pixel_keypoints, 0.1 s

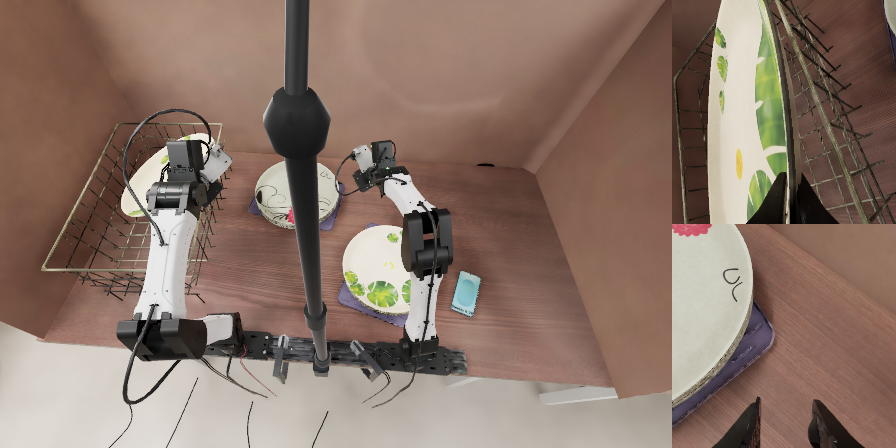R 82 -162 1070, -31 -16 94, 84 -51 20, 21. L -348 -113 801, -34 -25 91, 69 59 42, 4. Camera 964, 2 -54 -84

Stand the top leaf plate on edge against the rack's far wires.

R521421543506424541513417538 L352435532353440523347436527
